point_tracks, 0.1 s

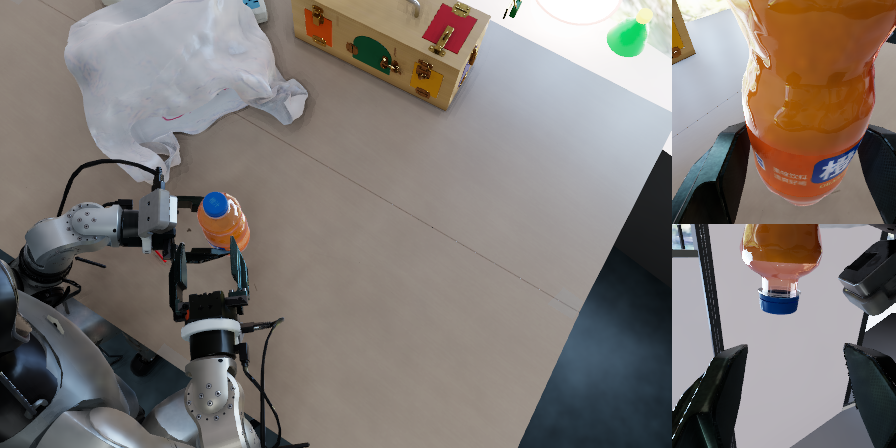R -149 29 734, -13 -91 40, -99 13 -4, 55. L -156 8 865, 96 2 27, 7 95 -31, 58. Camera 971, 0 -30 -95
0: (213.1, 351.2, 0.687)
1: (239.7, 245.1, 0.736)
2: (175.4, 253.3, 0.733)
10: (130.0, 228.5, 0.833)
11: (222.4, 257.7, 0.853)
12: (221.8, 203.4, 0.877)

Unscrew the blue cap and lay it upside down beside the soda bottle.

0: (214.9, 350.6, 0.686)
1: (242.6, 244.4, 0.734)
2: (178.3, 251.7, 0.731)
10: (129.4, 228.2, 0.828)
11: (222.3, 242.7, 0.851)
12: (222.2, 216.3, 0.862)
